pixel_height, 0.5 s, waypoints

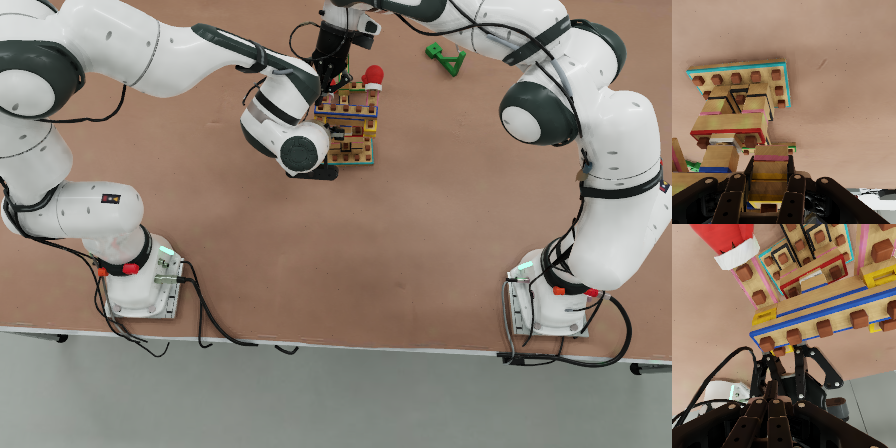R -47 877 650, -28 79 -54, 89 0 -46, 0. L -47 976 636, 8 76 65, -100 3 9, 32. Camera 1138, -1 93 36, 100 1 0

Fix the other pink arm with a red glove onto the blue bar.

R318100263499500500499 L318128162502502502519
